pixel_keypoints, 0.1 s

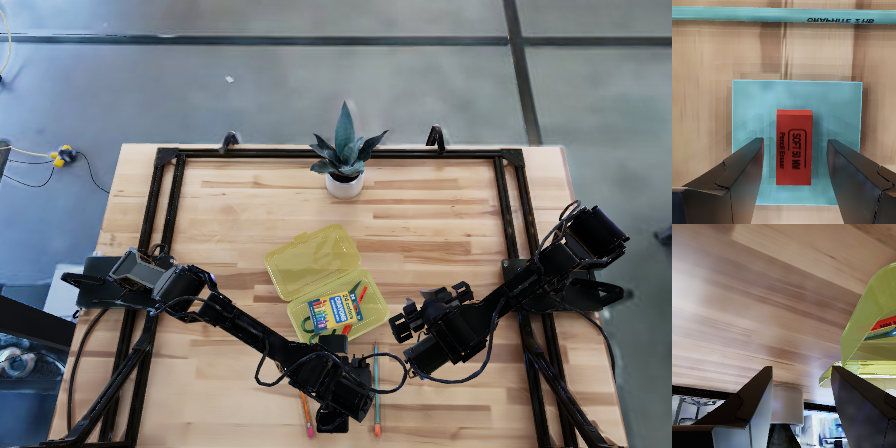R 175 161 965, -27 -21 94, -90 42 -16, 30. L 11 347 953, 27 40 88, -1 91 -41, 33. Camera 1042, -1 -42 -91

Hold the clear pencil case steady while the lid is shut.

R603647503586603502565620501 L489732491505761491505717494
